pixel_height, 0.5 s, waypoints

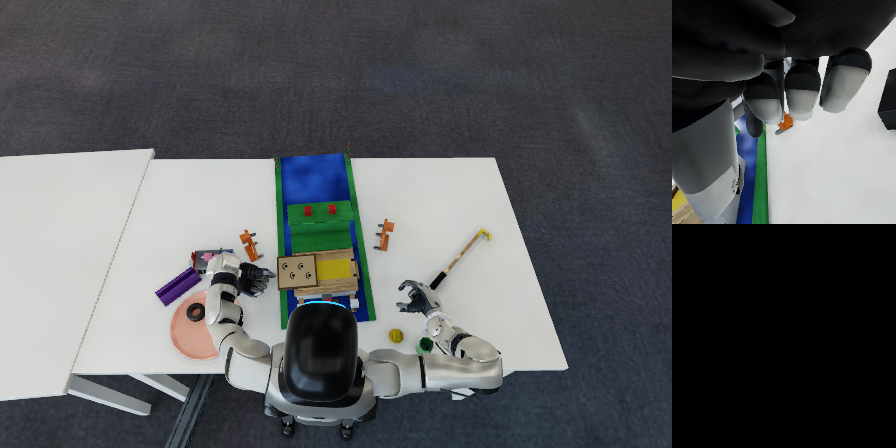R 190 1024 393, -70 70 14, -20 -1 -98, 35, tips -14 -74 126, -14 -122 125, -1 -83 78, 13 -85 73, 29 -88 66. L -149 1059 472, 94 -1 35, 2 100 -1, 0, tips 23 85 127, 20 97 126, 19 80 82, 32 83 74, 44 86 63. Camera 1119, 2 86 51, 100 -2 0

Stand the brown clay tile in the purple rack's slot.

R401297095500500500504t500500500i500500500 L275273061501500501526t499495503i500503502
